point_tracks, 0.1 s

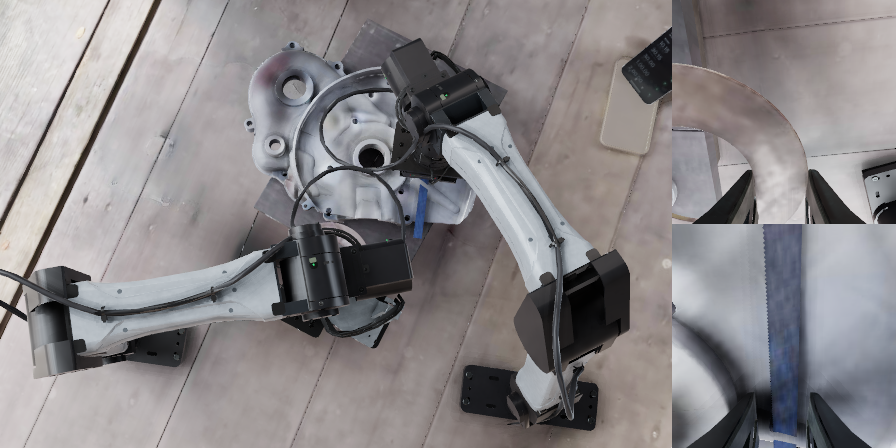R 125 -80 959, 2 18 98, 99 14 -4, 27. L -29 85 881, -3 15 99, -46 87 -15, 26. Camera 1066, 0 -15 -99
0: (436.4, 141.5, 0.841)
1: (409.1, 164.7, 0.960)
2: (442.3, 169.2, 0.958)
10: (313.3, 284.7, 0.762)
11: (304.5, 306.7, 0.877)
12: (321.5, 274.5, 0.884)

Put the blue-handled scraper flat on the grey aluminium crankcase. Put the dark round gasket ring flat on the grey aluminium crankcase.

0: (439.8, 135.3, 0.814)
1: (410.7, 159.4, 0.933)
2: (444.9, 164.1, 0.931)
10: (306.8, 243.4, 0.760)
11: (301.3, 267.7, 0.876)
12: (320.5, 241.1, 0.881)
